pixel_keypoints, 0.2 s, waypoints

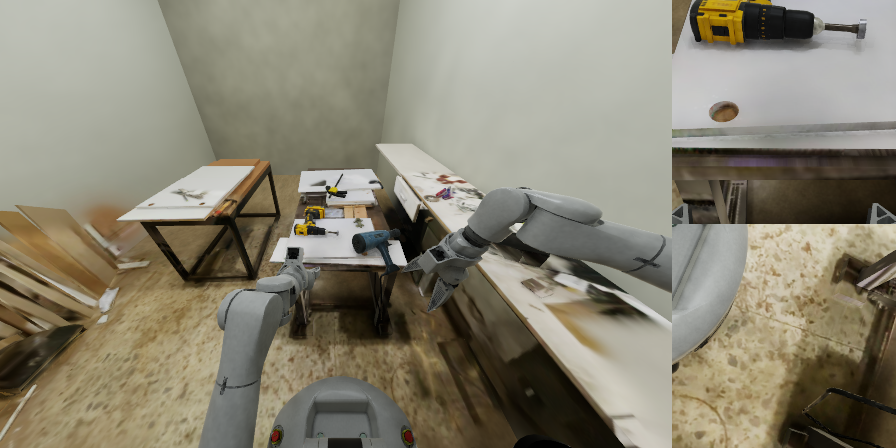R 251 200 581, -24 70 67, -34 -71 62, 119. L -113 171 704, 2 7 100, 100 2 -3, 86. Base. Camera 704, 0 -81 -59

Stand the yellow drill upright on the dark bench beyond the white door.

R604565500 L463578500486568500455567500 B509500500
